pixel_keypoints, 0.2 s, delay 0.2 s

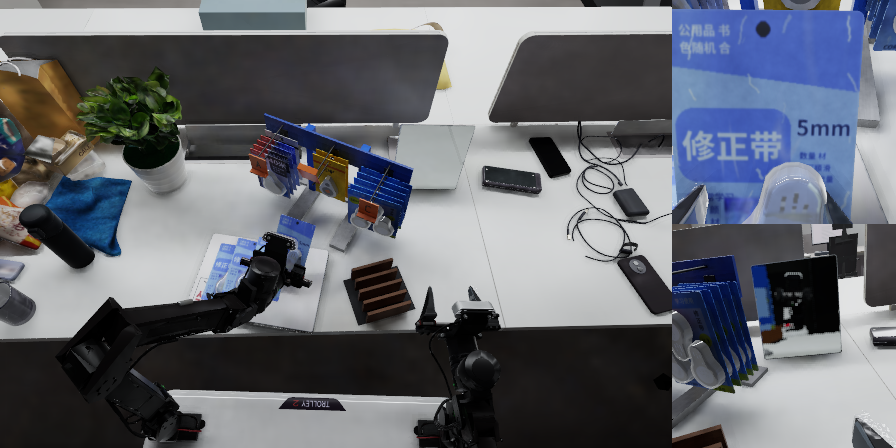R 239 142 860, -5 -85 53, 99 3 14, 88. L -117 77 991, 26 -44 86, 94 31 -13, 57. Camera 987, 1 -54 -84

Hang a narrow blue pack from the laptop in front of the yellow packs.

R625688500588601500639602501 L437573530467520499454512497
